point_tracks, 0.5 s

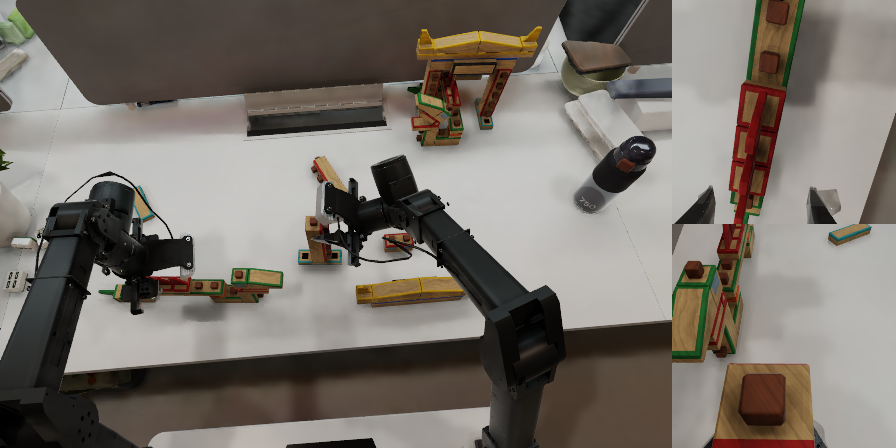R -31 12 832, -85 23 47, 1 -89 45, 31. L -335 99 802, 5 41 91, 17 89 -41, 43. Camera 903, -2 -46 -89
0: (375.6, 215.7, 0.775)
1: (319.2, 242.6, 0.820)
2: (320.0, 218.6, 0.843)
10: (122.6, 255.0, 0.692)
11: (155.0, 293.9, 0.789)
12: (155.0, 261.5, 0.815)

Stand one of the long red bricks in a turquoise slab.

0: (376.0, 217.1, 0.779)
1: (320.0, 241.4, 0.825)
2: (320.4, 223.1, 0.843)
10: (122.6, 255.1, 0.692)
11: (155.0, 294.3, 0.788)
12: (155.0, 261.3, 0.815)
